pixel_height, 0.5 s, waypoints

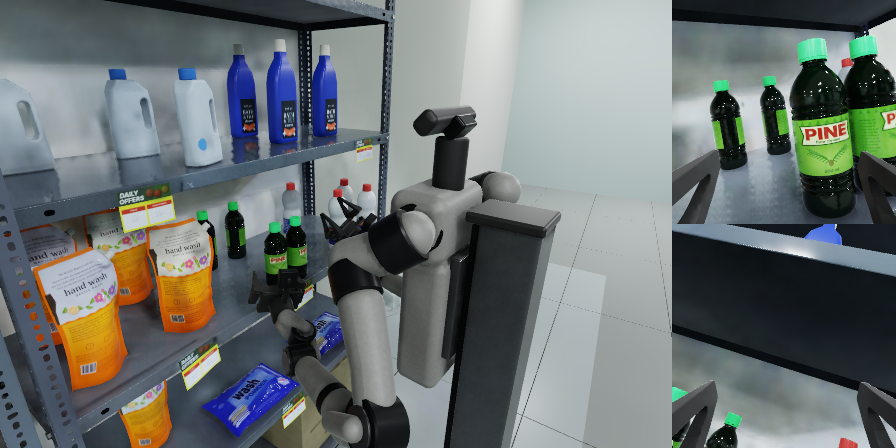R -11 351 1100, -61 -78 12, 54 -31 78, 89. L -163 462 884, -32 -38 87, 90 15 40, 89. Base. Camera 552, 0 34 94, 100 0 0

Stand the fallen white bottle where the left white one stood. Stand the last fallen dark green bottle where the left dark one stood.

R333208202500500500501 L272275090500500500501 B500500500
